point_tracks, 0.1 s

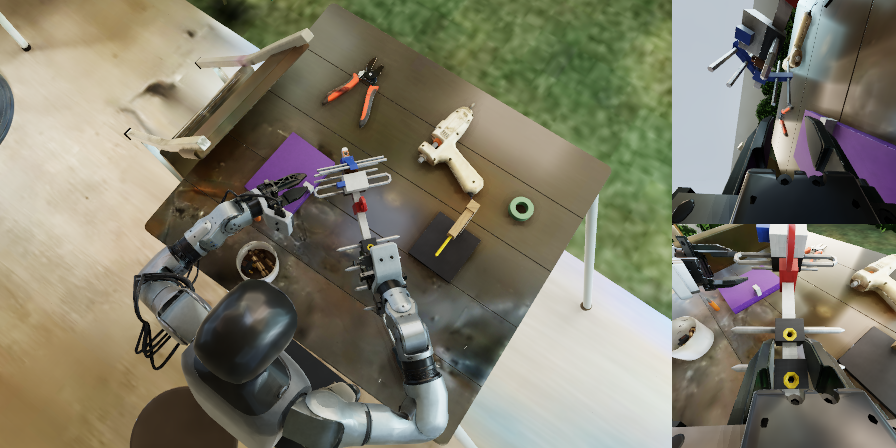R 71 59 1166, -27 -60 75, 96 -21 18, 30. L -71 -85 1224, 85 -42 34, -2 60 80, 35. Camera 1237, -1 -29 -96
0: (391.7, 294.5, 1.075)
1: (359.3, 256.0, 1.162)
2: (383.0, 250.5, 1.170)
10: (251.4, 206.7, 1.183)
11: (302.7, 192.0, 1.245)
12: (302.0, 174.8, 1.202)

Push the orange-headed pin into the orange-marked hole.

0: (402.1, 307.6, 1.069)
1: (371.4, 266.5, 1.153)
2: (380.6, 263.0, 1.156)
10: (243.9, 208.7, 1.163)
11: (296.9, 196.6, 1.227)
12: (294.9, 176.4, 1.189)
